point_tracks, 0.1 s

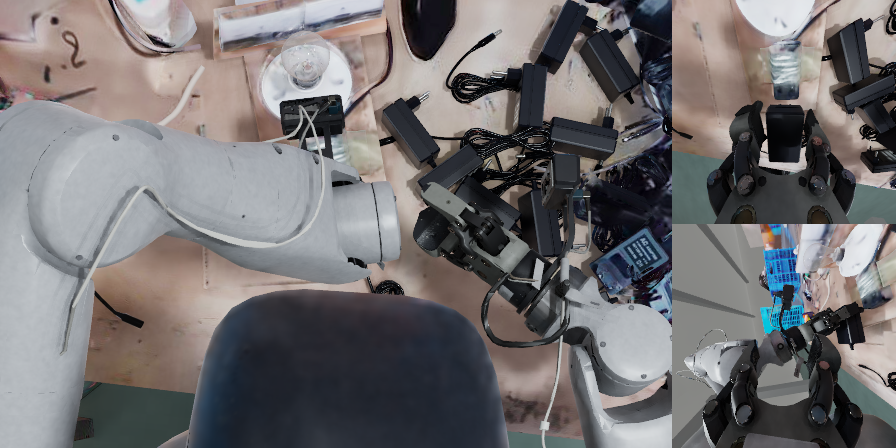R 95 -21 1047, -76 -61 24, 4 32 95, 69. L -2 -36 1199, -4 -16 99, 99 -14 2, 53. Camera 1280, 0 -17 -99
0: (521.1, 275.8, 1.019)
1: (429.9, 188.8, 1.005)
2: (426.3, 217.8, 1.089)
10: (339.2, 208.0, 1.081)
11: (364.9, 189.2, 1.200)
12: (303.7, 197.8, 1.198)

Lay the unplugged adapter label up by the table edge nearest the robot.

0: (521.1, 275.8, 1.018)
1: (429.9, 188.7, 1.005)
2: (426.2, 217.9, 1.089)
10: (338.1, 204.8, 1.084)
11: (346.7, 187.8, 1.202)
12: (320.1, 191.5, 1.202)
